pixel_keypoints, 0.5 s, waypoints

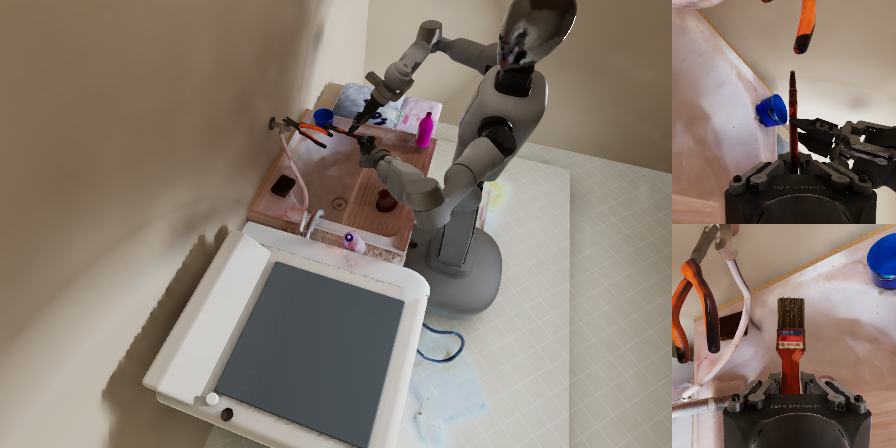R 55 -369 1535, -56 54 63, 47 -41 78, 23. L 89 -349 1527, -35 -56 75, 17 -83 -54, 9. Camera 1261, 0 -55 -84

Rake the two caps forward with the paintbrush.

R532332500510367495517362506 L533389500522369502521374498
